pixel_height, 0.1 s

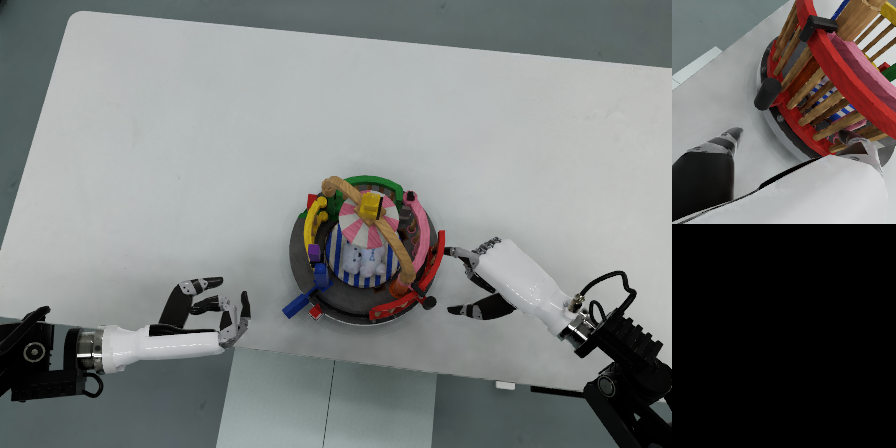R 152 742 133, -83 56 -5, -32 -40 86, 80, tips -26 116 207, -28 206 207, -39 127 163, -60 130 156, -82 134 150. L -152 680 116, 39 49 78, 86 12 -50, 30, tips 28 114 189, 30 180 200, 37 127 148, 58 132 142, 80 136 135. Camera 773, -1 96 29, 100 1 0

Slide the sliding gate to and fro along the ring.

R444289029501502501504t500501500i500499500m500500500l500500500 L230289094500500500505t500500500i500500500m500500500
